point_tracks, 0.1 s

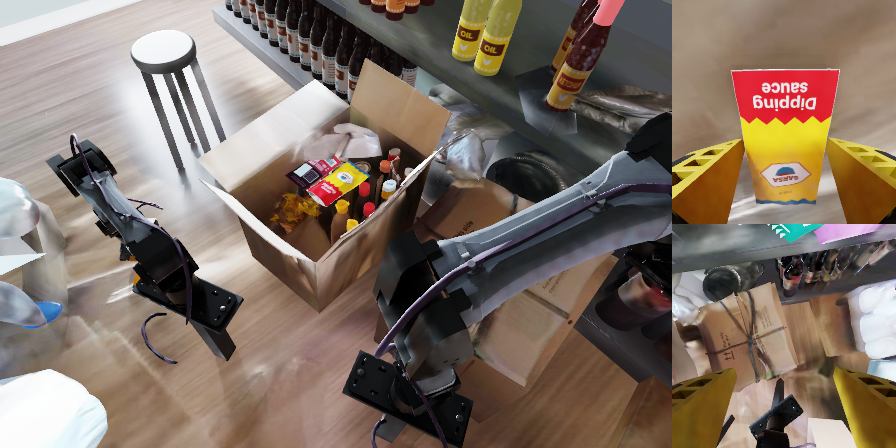R 380 36 516, 42 31 85, 49 71 -50, 93. L -566 100 1255, -1 47 89, 100 -5 4, 79. Camera 1094, 0 -58 -82
0: (662.5, 222.8, 0.414)
1: (601.2, 220.7, 0.545)
2: (678.8, 287.9, 0.488)
10: (134.1, 239.7, 1.149)
11: (167.2, 255.7, 1.257)
12: (134.5, 257.5, 1.253)

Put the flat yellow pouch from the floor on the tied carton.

0: (662.6, 222.7, 0.414)
1: (601.1, 220.7, 0.545)
2: (678.9, 287.8, 0.488)
10: (128.7, 231.9, 1.116)
11: (162.1, 249.2, 1.224)
12: (130.2, 250.9, 1.220)
